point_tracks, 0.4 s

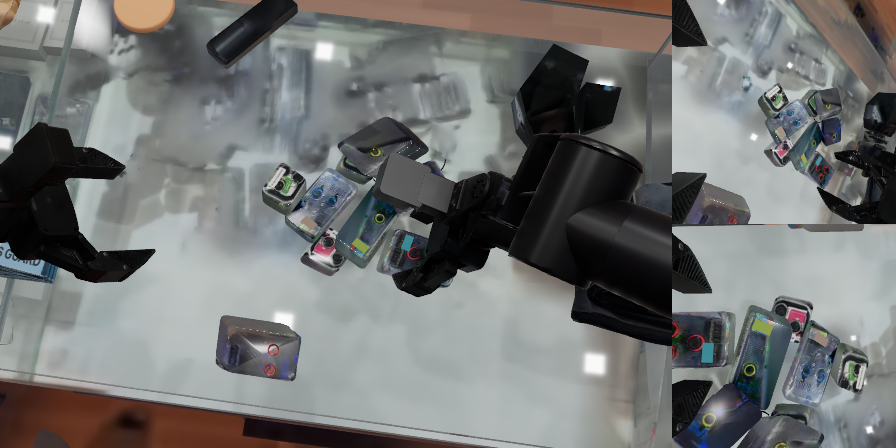R 93 31 1059, -34 19 92, 30 -90 30, 77. L -219 -12 969, 62 -1 78, 38 88 -29, 103. Camera 1061, 0 -32 -95
0: (455.8, 231.7, 0.948)
1: (399.3, 285.0, 1.044)
2: (420.9, 214.1, 1.073)
10: (51.1, 213.2, 0.875)
11: (161.2, 261.5, 0.951)
12: (127.3, 167.5, 0.987)

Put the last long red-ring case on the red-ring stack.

0: (461.6, 231.1, 0.949)
1: (405.1, 284.7, 1.045)
2: (426.4, 213.9, 1.074)
10: (51.2, 213.2, 0.874)
11: (161.2, 261.6, 0.951)
12: (127.4, 167.5, 0.987)
